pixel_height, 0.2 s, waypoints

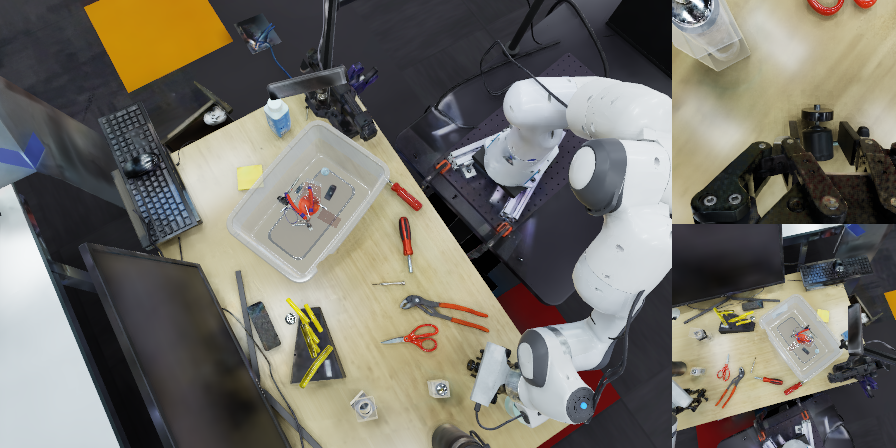R 367 1222 -34, -25 96 16, 38 -5 92, 40. Camera 1252, 0 96 28, 100 0 0

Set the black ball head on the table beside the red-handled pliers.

R483370063500500500499
